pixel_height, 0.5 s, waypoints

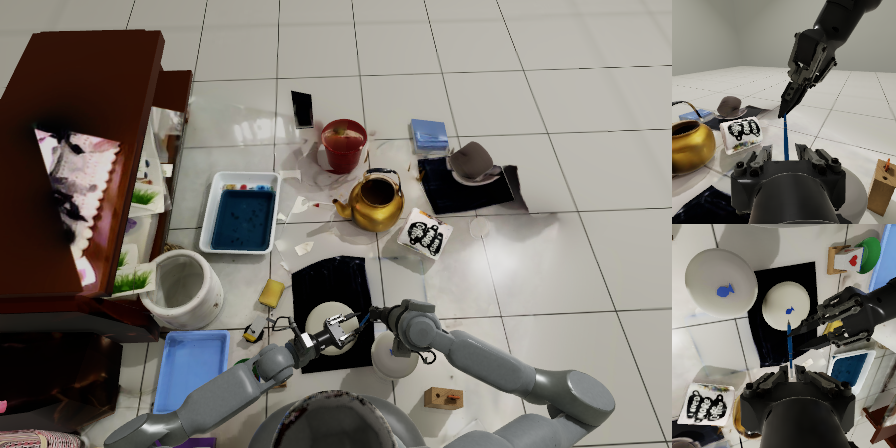R 105 1160 353, -27 87 41, -96 -29 -1, 10. L 76 1203 336, 79 34 50, 53 0 -85, 35. Camera 1542, 0 88 48, 100 0 0

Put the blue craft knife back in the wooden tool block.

R392319392494503493490 L353325352500500500501
